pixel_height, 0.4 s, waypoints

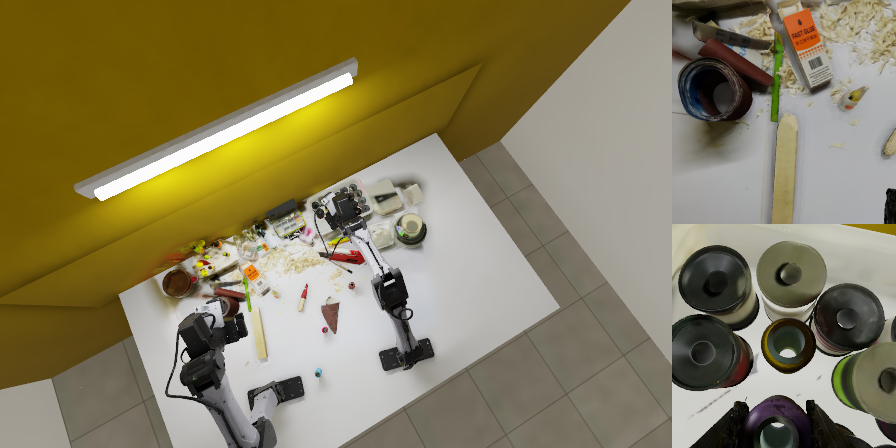R -20 1258 402, -37 81 46, 77 0 63, 26. L -330 1017 -16, -8 90 43, 96 -4 26, 94. Camera 1314, 0 96 27, 100 0 0

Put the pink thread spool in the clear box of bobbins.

R331212061501500501515 L226321297
